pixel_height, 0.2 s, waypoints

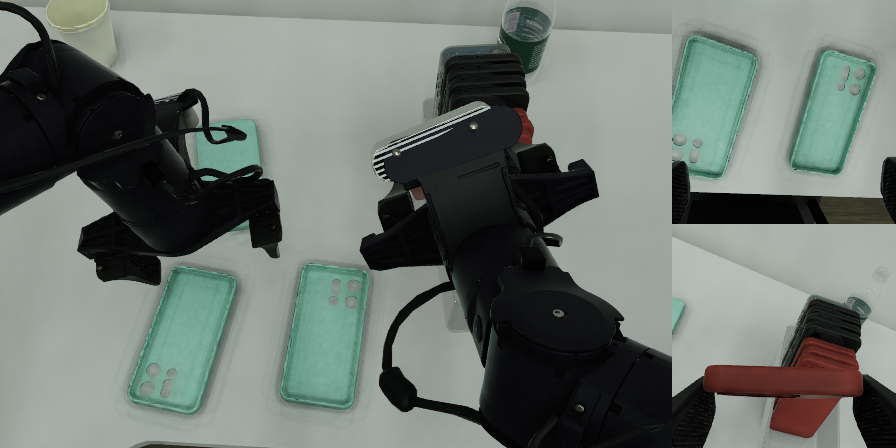R 87 427 293, -5 51 86, 94 -28 21, 72. L -105 522 274, 19 98 10, 97 -20 15, 98. Camera 691, 0 86 50, 100 0 0

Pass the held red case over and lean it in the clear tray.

R509161251472521498489 L184281131511519513501
